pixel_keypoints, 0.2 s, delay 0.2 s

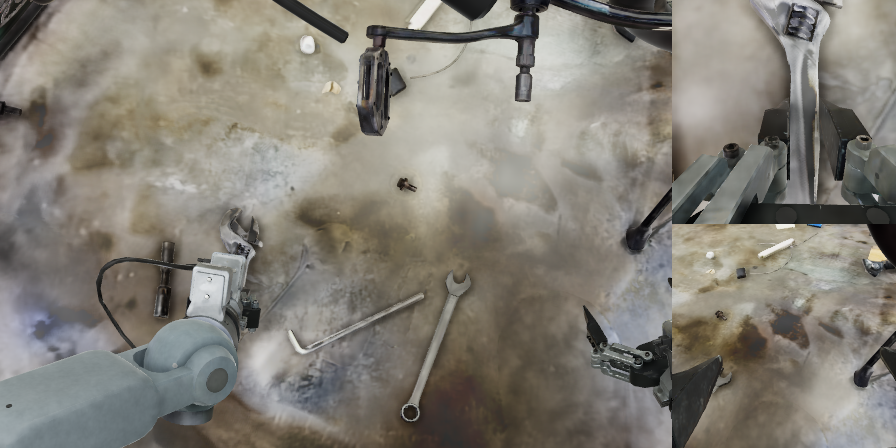R 324 77 1100, -24 -64 73, 95 -29 6, 101. L -134 89 1327, 6 -20 98, 99 15 -3, 19. Camera 1332, 0 -21 -98

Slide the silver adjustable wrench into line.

L387635503409596502394593502
